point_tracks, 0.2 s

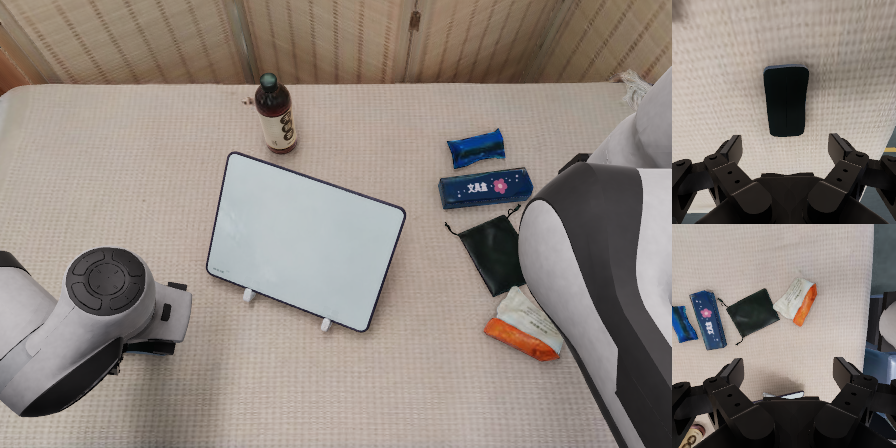R 256 27 562, 4 36 93, -4 93 -36, 85. L -326 156 764, -33 31 89, -9 93 -36, 85. Camera 852, -2 -38 -92
0: (614.6, 205.3, 0.450)
1: (557.3, 205.0, 0.581)
2: (569.2, 293.5, 0.543)
10: (119.0, 313.7, 0.658)
11: (114.5, 361.0, 0.745)
12: (131.2, 292.3, 0.783)

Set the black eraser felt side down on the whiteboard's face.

10: (125.7, 315.0, 0.679)
11: (121.6, 362.6, 0.766)
12: (137.3, 295.8, 0.805)
